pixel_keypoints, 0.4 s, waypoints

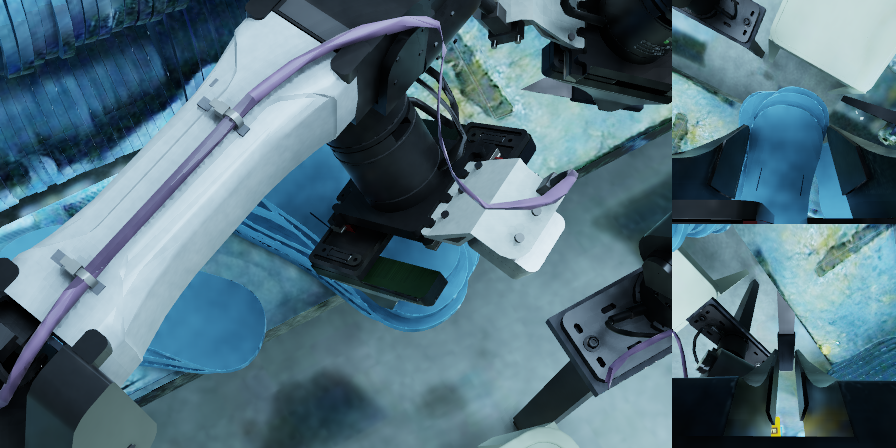R 211 -106 705, -28 26 92, 9 -95 29, 17. L 63 19 665, 47 62 63, -56 76 -34, 86. Camera 804, 1 -39 -92

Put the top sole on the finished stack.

R862192502767325503767271500 L509373499555599508612474494
